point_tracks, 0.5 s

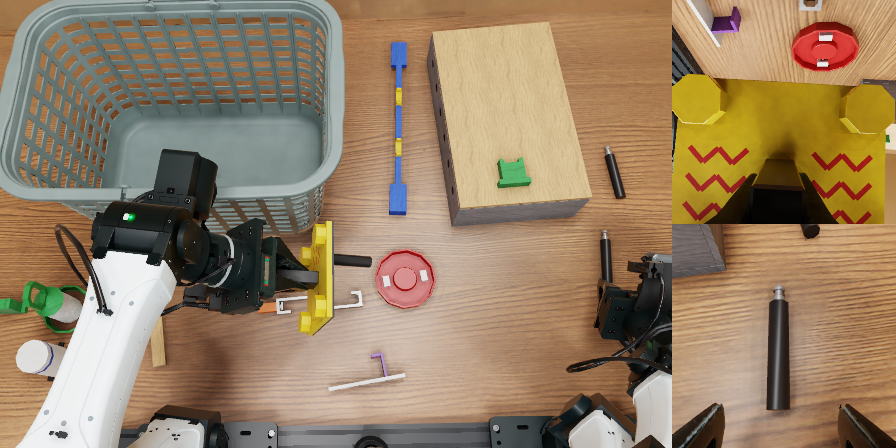R 425 95 847, 10 -44 89, 99 9 -7, 54. L -47 69 706, 73 25 64, -3 -92 39, 17. Camera 895, -4 -34 -94
0: (654.1, 337.9, 0.740)
1: (596.4, 285.7, 0.850)
2: (647.6, 290.5, 0.845)
10: (214.6, 259.3, 0.629)
11: (298.1, 265.4, 0.713)
12: (298.1, 293.7, 0.699)

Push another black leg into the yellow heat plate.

0: (649.7, 342.0, 0.744)
1: (592.7, 290.4, 0.855)
2: (644.3, 296.2, 0.850)
10: (214.8, 259.1, 0.629)
11: (298.3, 271.5, 0.710)
12: (298.3, 287.0, 0.702)
